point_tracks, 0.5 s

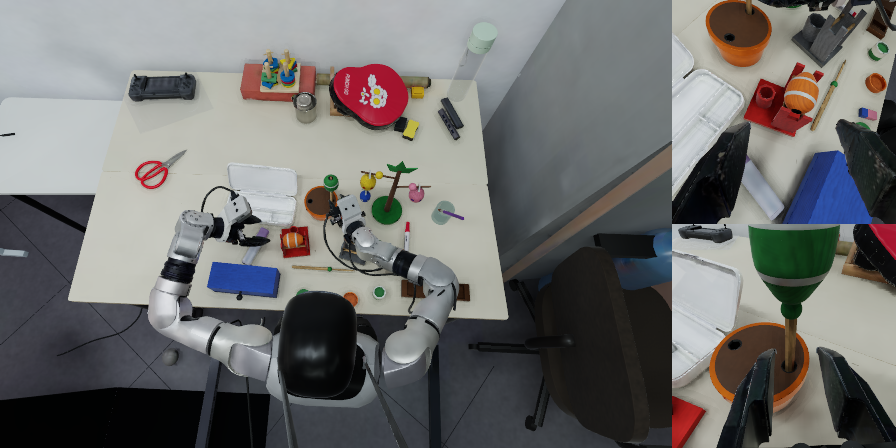R 1 -65 998, -44 -68 58, 89 -43 16, 30. L -185 17 906, 76 7 64, 39 74 -54, 60. Camera 1004, 0 -35 -94
0: (357.2, 230.8, 0.928)
1: (328.4, 204.0, 0.994)
2: (344.5, 196.4, 1.002)
10: (214.1, 227.4, 0.829)
11: (265.9, 243.1, 0.885)
12: (257.0, 218.8, 0.928)

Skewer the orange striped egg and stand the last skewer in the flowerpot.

0: (374.9, 240.9, 0.906)
1: (338.8, 216.0, 0.966)
2: (360.6, 203.9, 0.980)
10: (245.8, 243.6, 0.822)
11: (286.6, 260.6, 0.901)
12: (282.5, 245.0, 0.923)
